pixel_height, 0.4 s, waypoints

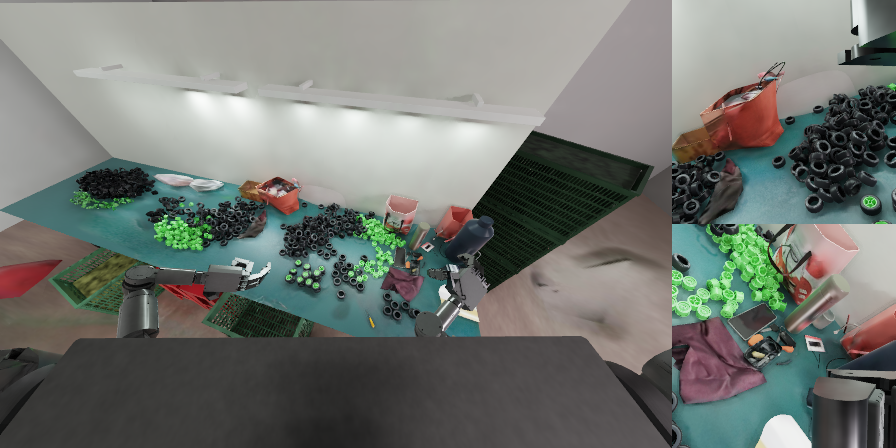R 439 678 352, -18 70 69, -98 -7 -18, 124, tips -60 -28 152, -102 -169 146, -79 -190 142, -6 -90 64. L -387 693 381, -31 48 82, 95 9 31, 129, tips -62 47 147, -95 192 126, -74 219 119, -11 105 32. Base. Camera 1119, 0 75 66, 100 0 0

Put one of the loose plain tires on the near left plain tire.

R447272441500500500501i500499500m500500500 L241267426r500500500 B519493505
